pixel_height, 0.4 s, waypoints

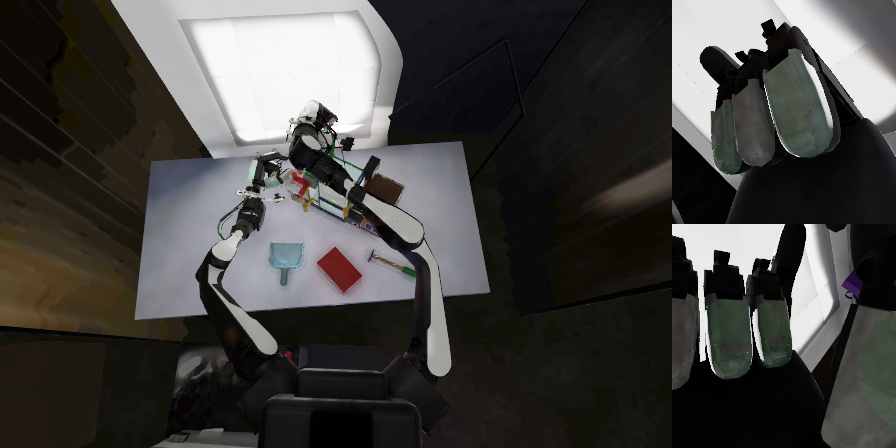R -18 862 583, 0 100 -1, 26 0 -96, 37, tips 44 108 74, 49 45 80, 24 79 11, 36 79 -5, 51 78 -21. L -158 1018 595, 83 -48 28, -32 1 95, 34, tips 20 -106 68, 22 -44 71, 16 -78 7, 32 -76 -5, 50 -74 -17. Camera 1191, 0 94 35, 100 -1 0

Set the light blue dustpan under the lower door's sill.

R325143333498492500507t500500500i500500500 L287165171500500500507t500500500i500500500l500500500
